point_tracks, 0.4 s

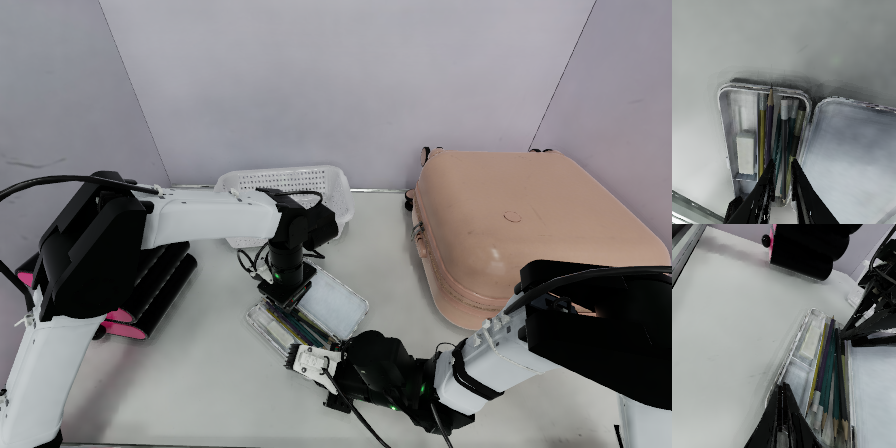R -50 262 573, -80 10 59, 26 -83 49, 0. L -96 168 655, -5 76 65, 58 -51 64, 14. Camera 601, 2 -75 -66
0: (364.7, 380.7, 0.503)
1: (306.7, 373.5, 0.569)
2: (310.0, 362.0, 0.578)
10: (287.2, 266.3, 0.577)
11: (295.4, 299.5, 0.666)
12: (284.3, 310.6, 0.644)

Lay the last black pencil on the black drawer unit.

0: (364.6, 380.6, 0.503)
1: (306.7, 373.4, 0.569)
2: (310.0, 361.8, 0.579)
10: (288.7, 269.6, 0.582)
11: (296.6, 302.0, 0.671)
12: (286.1, 312.6, 0.650)
